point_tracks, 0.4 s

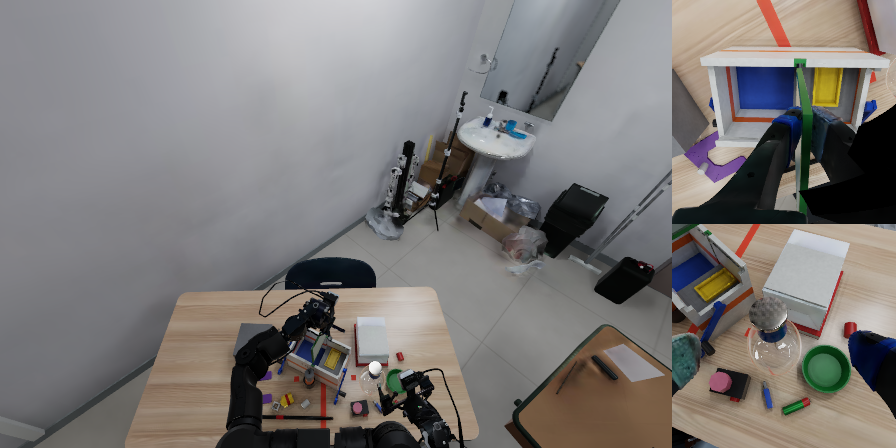R 178 475 905, -34 -19 92, 92 -27 28, 93. L -41 354 1026, 8 54 84, 90 32 -29, 5. Camera 1222, 2 -70 -71
0: (417.5, 410.3, 0.794)
1: (377.9, 387.9, 0.889)
2: (410.1, 372.5, 0.920)
10: (319.8, 317.1, 0.925)
11: (327.5, 328.1, 1.023)
12: (321.0, 325.0, 1.030)

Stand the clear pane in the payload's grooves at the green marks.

0: (417.4, 410.3, 0.794)
1: (377.9, 387.9, 0.889)
2: (410.0, 372.5, 0.920)
10: (319.5, 319.1, 0.937)
11: (326.4, 329.8, 1.035)
12: (321.3, 327.3, 1.041)
